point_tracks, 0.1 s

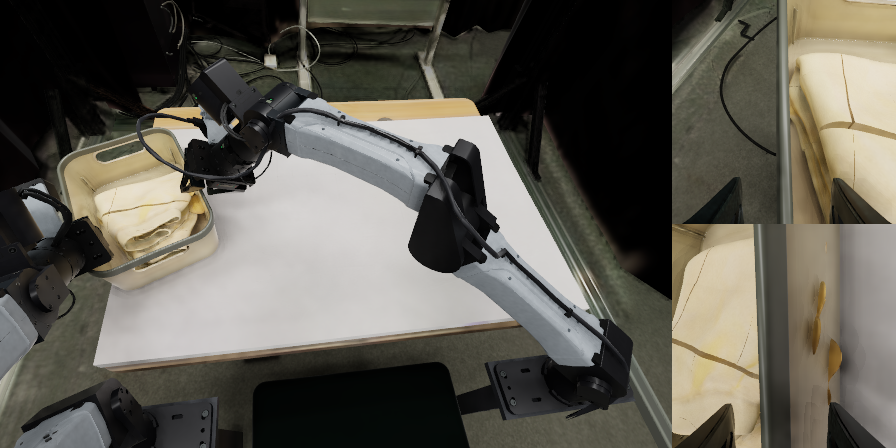R -237 -64 596, -72 37 59, 64 2 77, 46. L -394 24 532, -37 -23 90, 87 -44 24, 45. Camera 563, 6 -53 -84
0: (237.0, 152.3, 0.525)
1: (179.8, 184.7, 0.570)
2: (215.8, 188.6, 0.621)
10: (50.2, 265.8, 0.424)
11: (101.5, 230.3, 0.540)
12: (57.4, 249.2, 0.524)

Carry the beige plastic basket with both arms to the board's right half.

0: (237.1, 152.4, 0.525)
1: (180.1, 184.9, 0.571)
2: (215.8, 188.7, 0.621)
10: (53.4, 266.7, 0.426)
11: (103.1, 231.5, 0.542)
12: (59.3, 250.9, 0.526)
